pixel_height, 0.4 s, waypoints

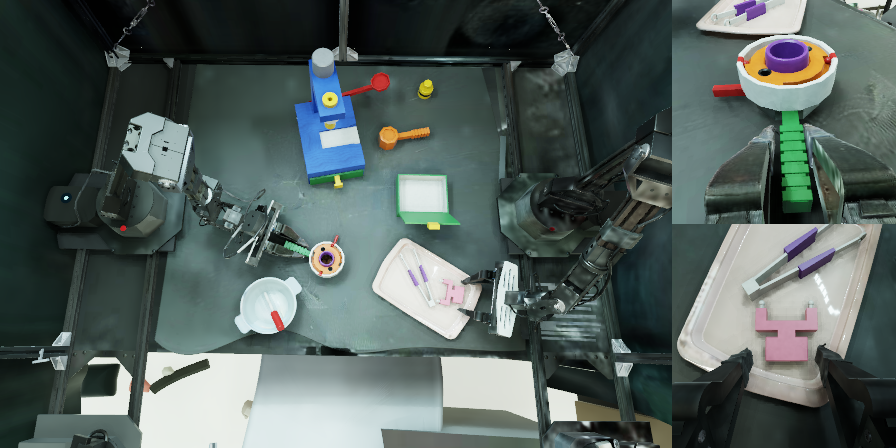R 294 960 107, -55 82 13, 22 0 97, 53. L -69 964 210, 90 25 -35, -36 0 -93, 16. Camera 983, 1 96 27, 100 -1 0

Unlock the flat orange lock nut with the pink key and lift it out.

R460295014500502500501 L302251019500500500484
